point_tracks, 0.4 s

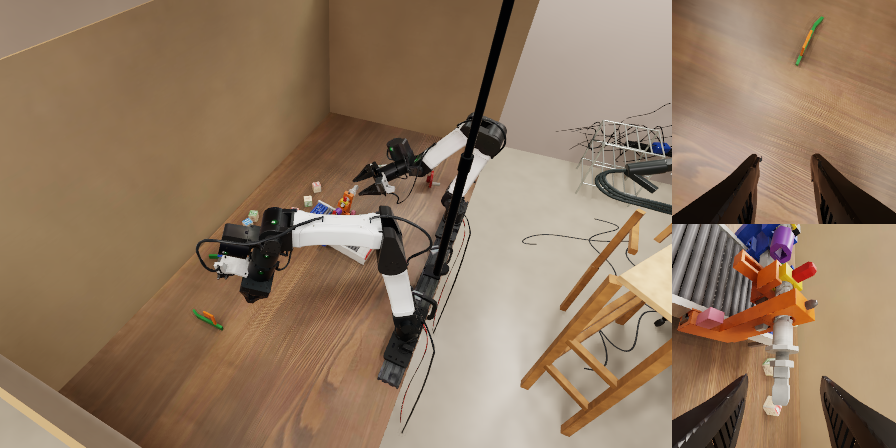R 81 -132 1382, -91 41 6, -39 -77 -51, 54. L -206 167 957, -34 65 68, 4 -72 70, 36. Camera 1046, 0 -70 -72
0: (389.8, 172.6, 1.374)
1: (362.5, 195.3, 1.400)
2: (355.1, 178.2, 1.363)
10: (262.8, 263.7, 0.875)
11: (254.5, 282.5, 0.976)
12: (250.2, 301.6, 0.937)

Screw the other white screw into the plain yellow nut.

0: (389.1, 176.5, 1.381)
1: (359.8, 196.1, 1.408)
2: (354.3, 178.8, 1.366)
10: (262.8, 263.8, 0.875)
11: (254.6, 282.3, 0.977)
12: (250.2, 301.8, 0.937)
